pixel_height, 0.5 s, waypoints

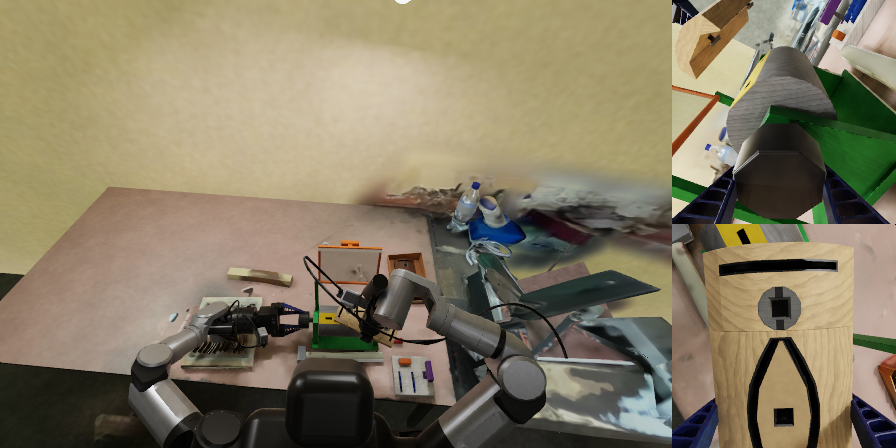R 118 860 443, -18 93 31, 43 -21 88, 84. L -85 972 497, 100 -1 -1, 0 89 -45, 54. Camera 1077, 2 71 70, 100 -3 0

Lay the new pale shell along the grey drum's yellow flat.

R351319202507466494484 L303320105500500500475
